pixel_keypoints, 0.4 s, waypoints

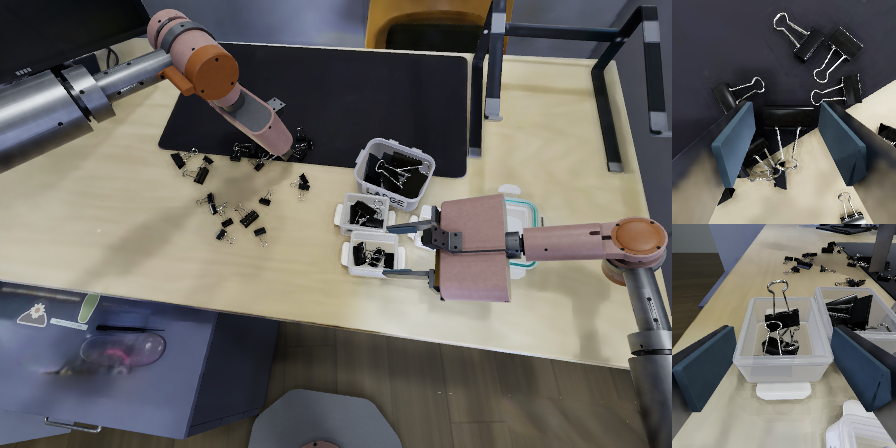R 90 42 548, -86 9 50, 13 -91 38, 64. L -112 -147 670, 24 21 95, 75 58 -32, 44. Camera 569, -6 -40 -91

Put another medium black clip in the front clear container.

R640535502557579504561506501 L412338503455400501429371503
